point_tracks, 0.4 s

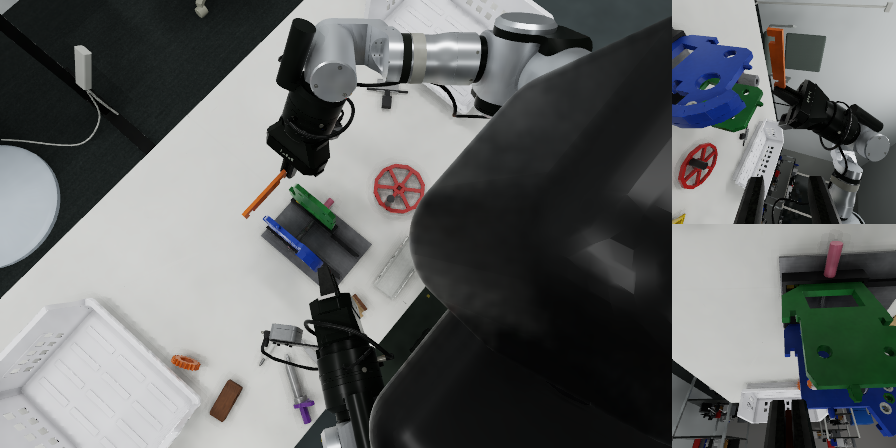R -93 -104 757, -34 55 76, 76 64 -12, 6. L -11 89 638, -22 -86 45, -19 -42 -89, 33. Camera 932, 0 -19 -98
0: (305.2, 124.0, 0.666)
1: (282.7, 166.0, 0.759)
2: (292.9, 174.5, 0.755)
10: (346.3, 353.3, 0.584)
11: (325.7, 273.8, 0.614)
12: (332.3, 283.3, 0.661)

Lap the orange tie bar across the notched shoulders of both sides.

0: (312.1, 140.1, 0.751)
1: (293.4, 176.7, 0.846)
2: (300.4, 182.4, 0.843)
10: (346.3, 353.2, 0.584)
11: (325.7, 273.6, 0.614)
12: (332.2, 283.2, 0.661)
